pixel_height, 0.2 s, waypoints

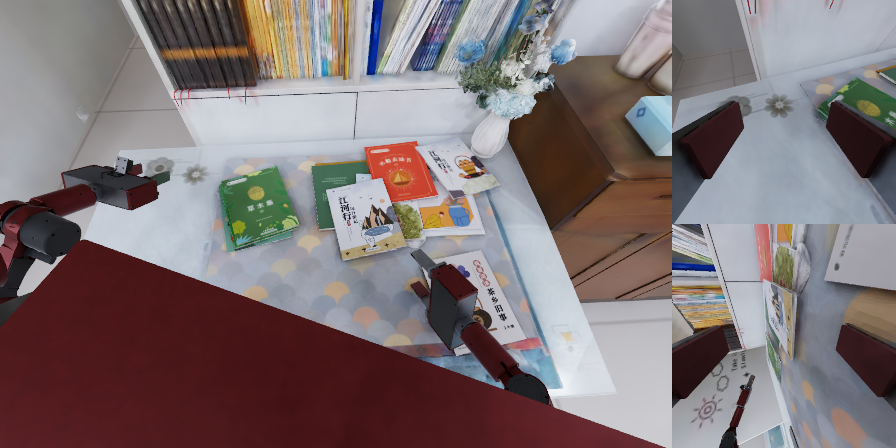R 181 646 287, -37 36 86, 13 93 -34, 92. L -443 582 514, 25 53 81, 96 0 -29, 69. Base. Head 19 57. Camera 725, 0 84 54, 100 0 0

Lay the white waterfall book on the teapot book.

R413267071500500500500 L151173143500500500501 B500500500 E500500
